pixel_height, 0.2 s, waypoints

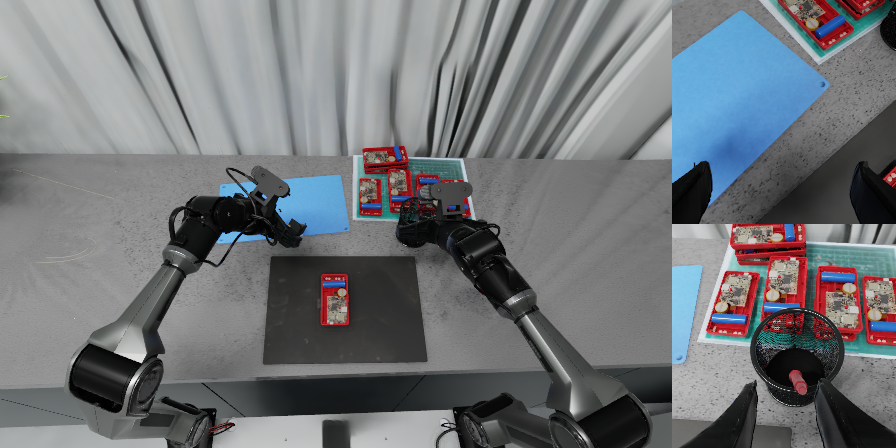R 205 651 452, -9 65 76, 99 1 11, 31. L -93 672 463, 44 72 53, 78 -1 -63, 80. Camera 821, 2 83 56, 100 -2 0

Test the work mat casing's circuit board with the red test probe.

R430222141477498497501 L287218146498498498501
